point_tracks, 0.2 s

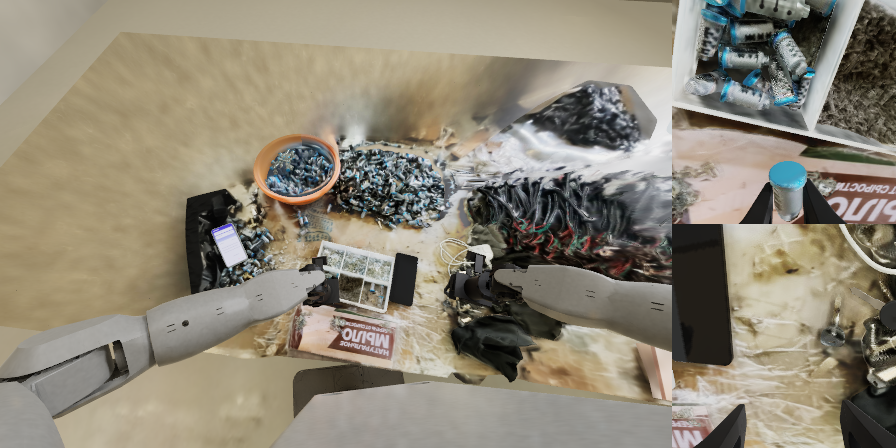R 347 200 797, -14 34 93, 95 30 4, 50. L -30 224 830, 13 42 90, 99 -11 -9, 16. Base. Head -6 62. Camera 931, 0 -47 -88
0: (481.4, 287.6, 0.686)
1: (443.8, 289.2, 0.796)
2: (466.3, 296.1, 0.799)
10: (318.5, 289.6, 0.723)
11: (331.8, 297.1, 0.829)
12: (320.2, 298.1, 0.832)
base: (0.000, 0.000, 0.000)
head: (-0.104, 1.081)

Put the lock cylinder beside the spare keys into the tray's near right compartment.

0: (481.4, 287.5, 0.686)
1: (443.7, 289.1, 0.796)
2: (466.5, 296.1, 0.799)
10: (325.1, 284.0, 0.725)
11: (334.6, 292.6, 0.832)
12: (328.1, 292.8, 0.834)
base: (0.000, 0.000, -0.001)
